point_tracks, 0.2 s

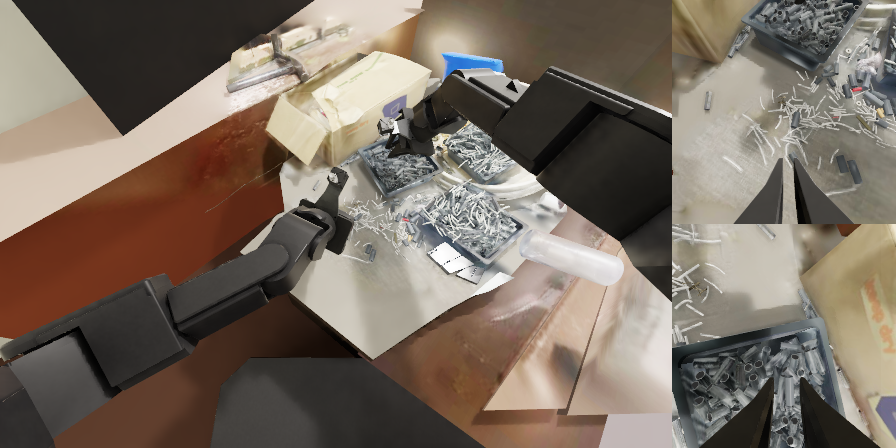R 129 -171 695, -49 26 83, -20 -96 18, 20. L 5 -13 597, 36 -20 91, 87 42 -25, 8. Base. Camera 602, 0 -50 -86
0: (430.2, 122.7, 0.595)
1: (393.4, 158.5, 0.691)
2: (389.4, 142.7, 0.698)
10: (312.8, 230.7, 0.488)
11: (344.6, 220.5, 0.594)
12: (332.5, 214.7, 0.601)
base: (0.000, 0.000, 0.000)

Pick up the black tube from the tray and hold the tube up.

0: (432.3, 121.3, 0.596)
1: (395.3, 156.0, 0.694)
2: (391.5, 139.5, 0.700)
10: (312.9, 230.7, 0.488)
11: (344.9, 220.5, 0.594)
12: (332.3, 214.5, 0.601)
